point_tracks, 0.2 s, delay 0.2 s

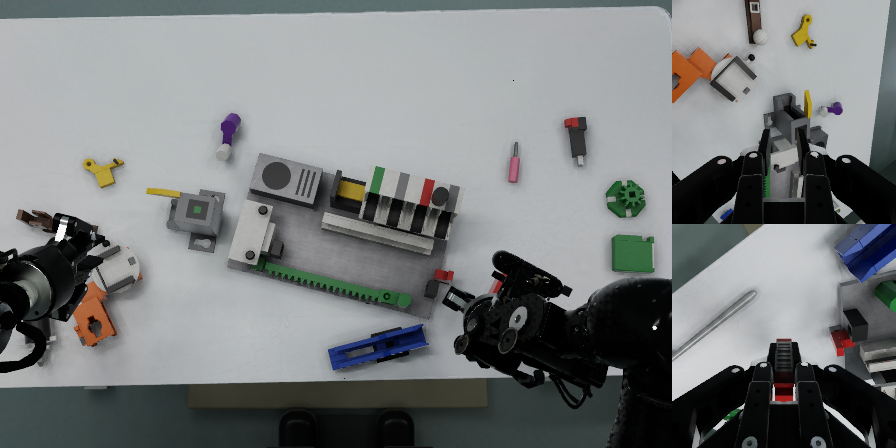R 216 124 1167, 13 -2 99, -87 -48 10, 17. L -314 34 1056, 19 -24 95, 18 -94 -28, 27. Camera 1243, 0 -21 -98
0: (492.3, 322.3, 1.048)
1: (498.6, 316.8, 1.165)
2: (475.7, 304.2, 1.169)
10: (44.5, 278.5, 0.942)
11: (95.2, 232.9, 1.050)
12: (91.6, 267.1, 1.063)

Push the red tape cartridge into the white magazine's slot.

0: (483.5, 316.5, 1.036)
1: (484.3, 308.2, 1.154)
2: (471.6, 301.6, 1.156)
10: (44.7, 278.8, 0.942)
11: (95.3, 232.6, 1.050)
12: (91.6, 267.7, 1.063)
